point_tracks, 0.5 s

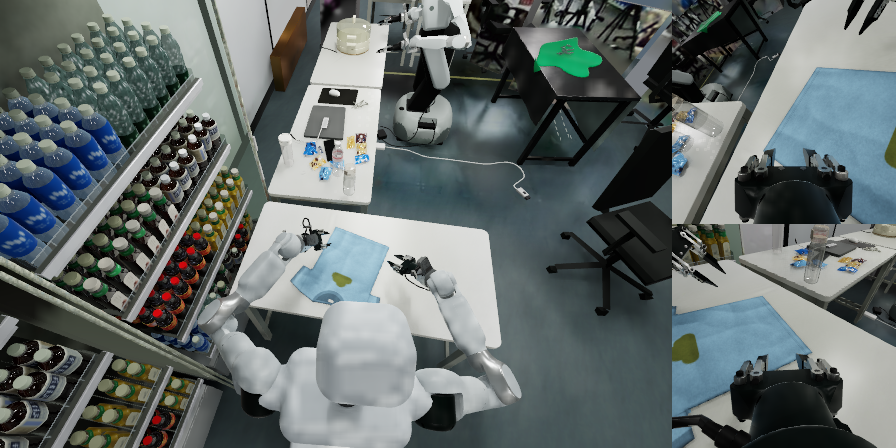R 251 156 1371, -48 -20 85, 79 -53 32, 44. L -30 68 1420, 53 -2 85, 20 98 -10, 43. Camera 1309, 0 -57 -82
0: (410.3, 267.5, 1.269)
1: (386.8, 262.9, 1.361)
2: (397.1, 254.9, 1.381)
10: (314.3, 240.3, 1.318)
11: (330.9, 245.4, 1.417)
12: (328.2, 232.1, 1.423)

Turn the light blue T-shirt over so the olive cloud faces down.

0: (408.5, 252.0, 1.314)
1: (385.2, 253.5, 1.402)
2: (393.1, 244.6, 1.427)
10: (321.2, 227.8, 1.358)
11: (334.6, 236.5, 1.458)
12: (334.9, 223.5, 1.464)
